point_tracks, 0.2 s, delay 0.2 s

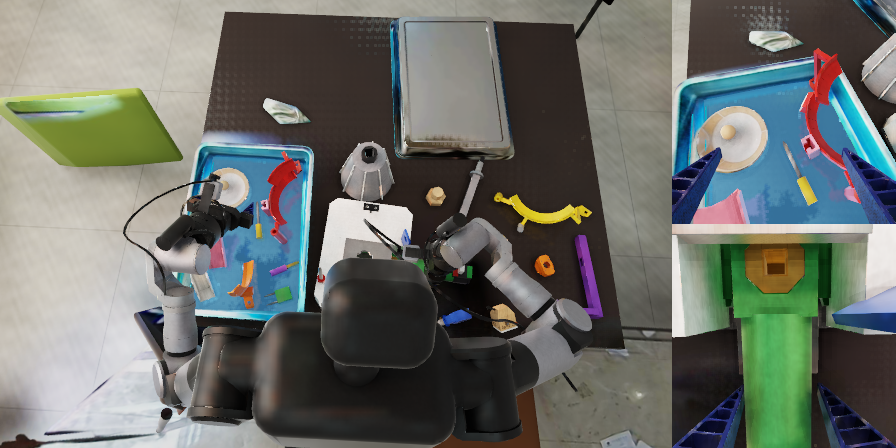R 252 126 1344, -26 30 92, 14 -93 34, 61. L -270 -65 1228, 25 -52 81, 95 28 -12, 103. Camera 1341, -1 -35 -94
0: (443.4, 258.1, 1.234)
1: (422.6, 281.6, 1.330)
2: (424.7, 254.5, 1.358)
10: (211.6, 222.8, 1.130)
11: (255.1, 205.4, 1.220)
12: (211.5, 192.8, 1.235)

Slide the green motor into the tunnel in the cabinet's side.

0: (463.4, 261.4, 1.232)
1: (441.2, 284.3, 1.328)
2: (443.0, 258.2, 1.356)
